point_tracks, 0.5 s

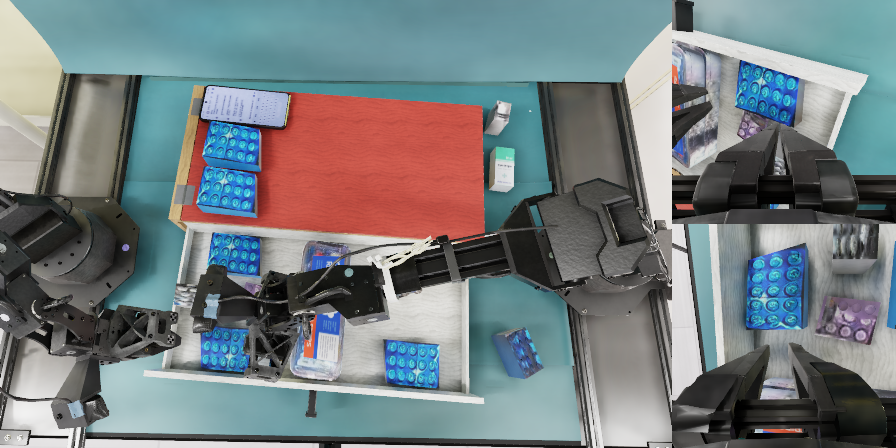R -125 181 687, -42 45 79, 8 -85 52, 13. L -253 183 668, 48 36 80, -88 25 41, 0. Camera 806, 1 -28 -96
0: (281.4, 316.8, 0.592)
1: (255.4, 348.4, 0.678)
2: (259.0, 327.7, 0.695)
10: (102.3, 329.0, 0.572)
11: (168.3, 343.1, 0.672)
12: (177.6, 341.3, 0.664)

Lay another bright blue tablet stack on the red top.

0: (283.3, 317.5, 0.589)
1: (256.9, 350.0, 0.674)
2: (260.6, 328.3, 0.692)
10: (106.1, 329.4, 0.583)
11: (168.7, 340.5, 0.687)
12: (178.1, 338.9, 0.679)
